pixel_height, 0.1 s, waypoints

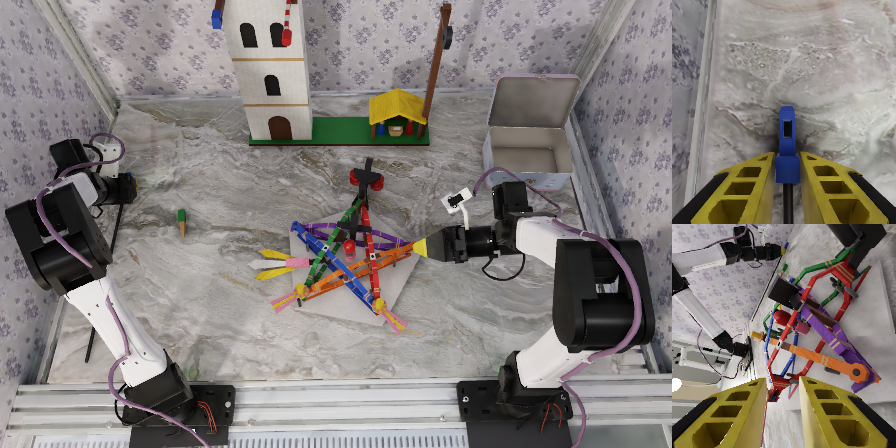R 144 844 419, -95 29 7, 29 82 49, 23. L -505 940 623, -1 81 58, 100 0 1, 15. Camera 953, -2 87 49, 100 2 0

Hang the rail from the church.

R420246110500500500500 L122177053499500500485
